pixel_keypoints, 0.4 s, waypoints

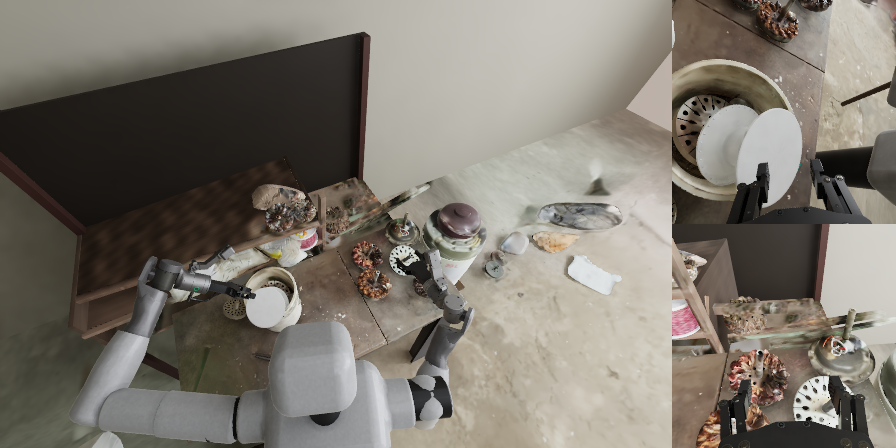R 265 121 1109, -35 -55 76, 93 -31 20, 72. L -285 228 994, 75 32 58, 55 18 -82, 40. Camera 1216, -3 -62 -79

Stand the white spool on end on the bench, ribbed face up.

L373590531411602526405595532
